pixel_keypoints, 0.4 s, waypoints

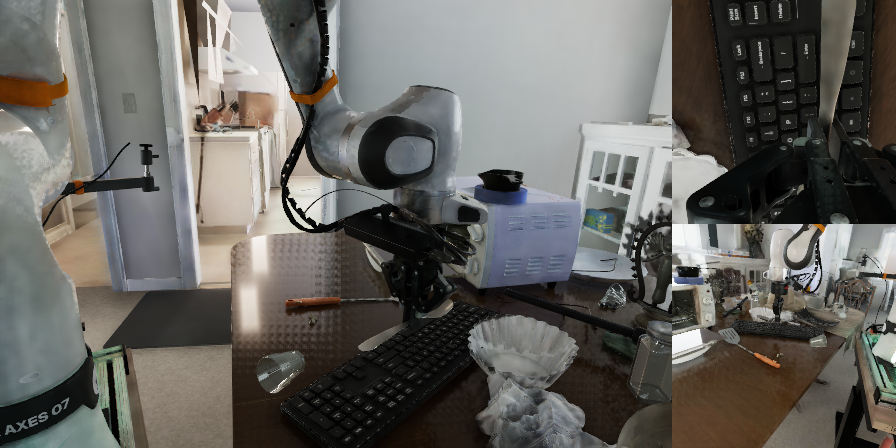R 121 153 637, -3 96 29, -62 -24 74, 10. Camera 394, 1 -96 -28

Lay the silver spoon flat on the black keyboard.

R582576515582683520572675507
